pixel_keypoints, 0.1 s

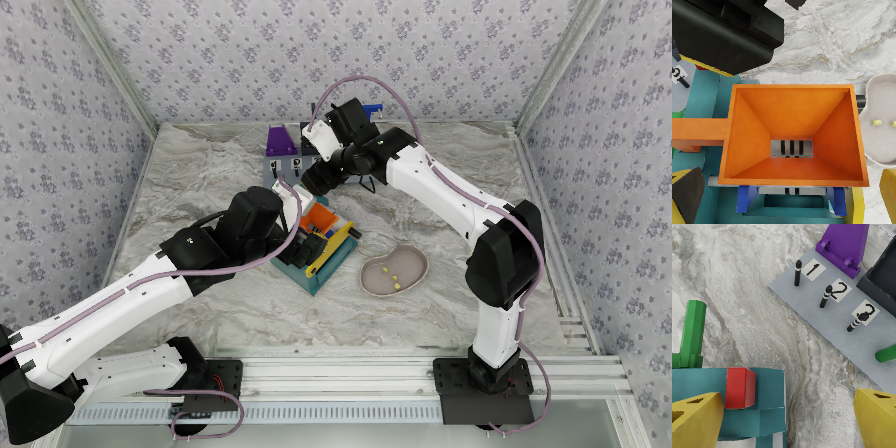R -34 -117 807, -51 2 86, 63 -67 39, 66. L -71 3 717, 46 -21 86, 79 54 -29, 90. Camera 855, -1 -50 -86

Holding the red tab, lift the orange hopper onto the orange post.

R512408508469440505496402508 L430525522490528517447480519
